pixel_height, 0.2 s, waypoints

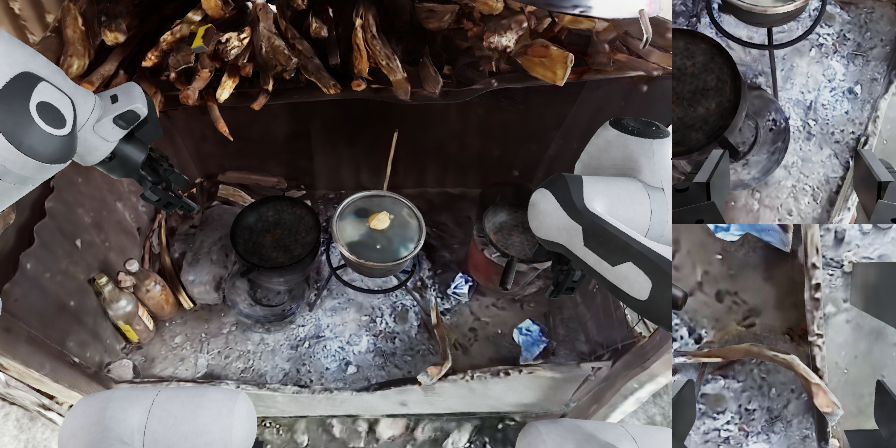R 395 647 422, 1 100 -3, -7 -3 -100, 85. L -259 494 484, 43 88 19, 41 -1 -91, 60. Camera 1099, 0 76 64, 100 0 0

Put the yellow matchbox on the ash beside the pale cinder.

L170174653501481479500
